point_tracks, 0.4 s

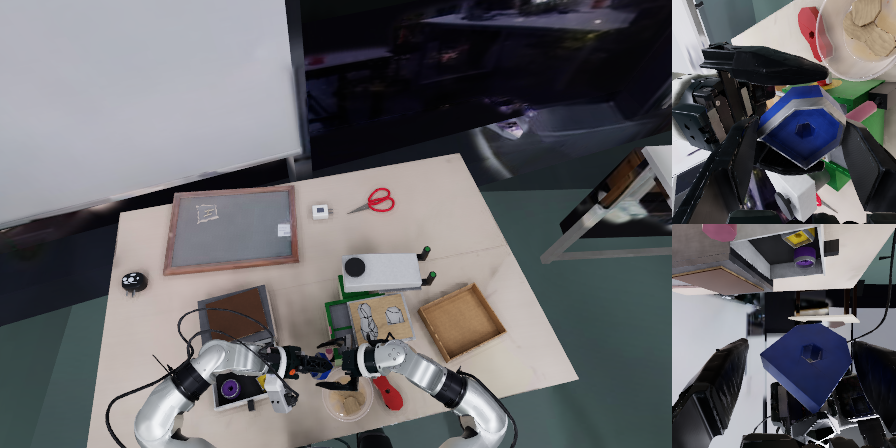R -30 299 839, -88 24 41, 0 87 -49, 71. L -34 298 828, 78 30 55, -63 31 71, 52. Camera 1067, 1 -50 -87
0: (374.2, 360.0, 0.790)
1: (322.2, 343.4, 0.862)
2: (321.7, 388.7, 0.817)
10: (269.5, 360.7, 0.761)
11: (309.6, 367.9, 0.854)
12: (330.4, 365.9, 0.802)

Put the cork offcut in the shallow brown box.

0: (380.5, 359.7, 0.786)
1: (327.5, 342.9, 0.857)
2: (327.3, 388.8, 0.812)
10: (264.7, 360.4, 0.757)
11: (307.7, 367.4, 0.843)
12: (323.8, 365.8, 0.803)
